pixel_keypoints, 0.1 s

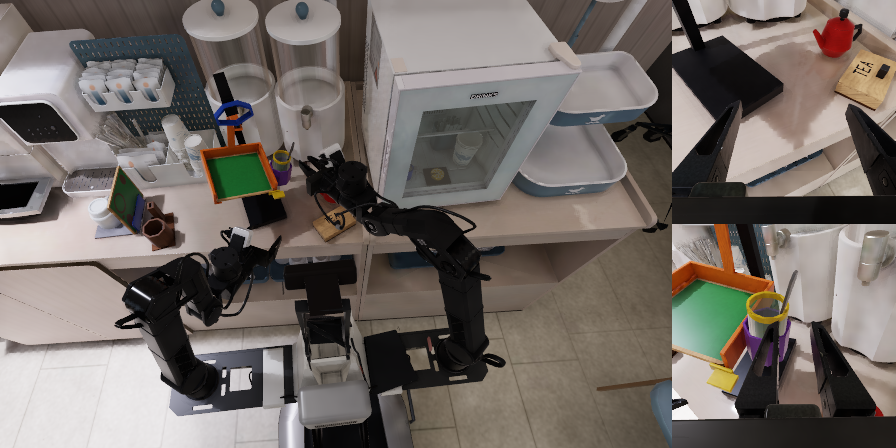R -72 -153 884, -67 -59 45, 74 -50 45, 25. L -188 27 939, 36 -65 66, 93 31 -21, 79. Camera 917, -2 -52 -86

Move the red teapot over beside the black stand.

R516461502475428506494414510 L415554512456517512421498515
